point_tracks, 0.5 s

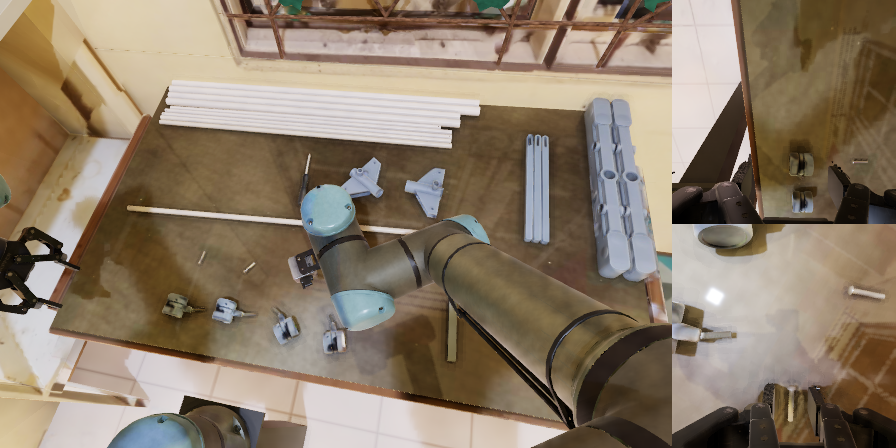R 20 118 829, 10 44 89, -33 -83 44, 30. L -482 110 715, 50 46 73, 21 -89 41, 65. Camera 811, -9 -44 -89
0: (340.8, 260.3, 0.721)
1: (350.1, 292.1, 0.818)
2: (341.8, 270.4, 0.840)
10: (-11.6, 259.2, 0.627)
11: (76.4, 263.6, 0.732)
12: (53.0, 309.2, 0.697)

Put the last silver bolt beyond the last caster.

0: (352.9, 242.8, 0.648)
1: (367.2, 286.5, 0.737)
2: (347.2, 251.2, 0.773)
10: (-11.5, 259.2, 0.627)
11: (76.5, 263.5, 0.732)
12: (53.0, 309.3, 0.697)
